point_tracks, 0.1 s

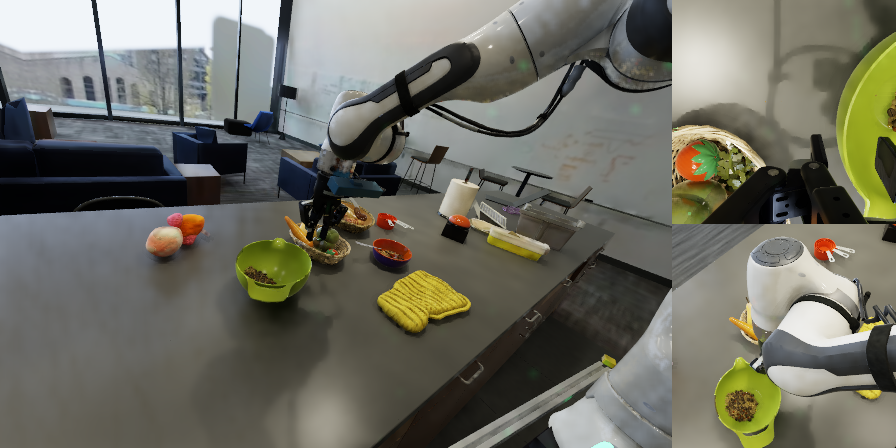R -50 30 677, -28 89 35, -78 0 -63, 36. Camera 476, 21 -88 -42
0: (329.0, 192.2, 0.635)
1: (325.3, 235.2, 0.694)
2: (307.4, 235.9, 0.659)

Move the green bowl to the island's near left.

0: (325.5, 189.9, 0.638)
1: (322.2, 232.7, 0.699)
2: (304.3, 233.3, 0.664)
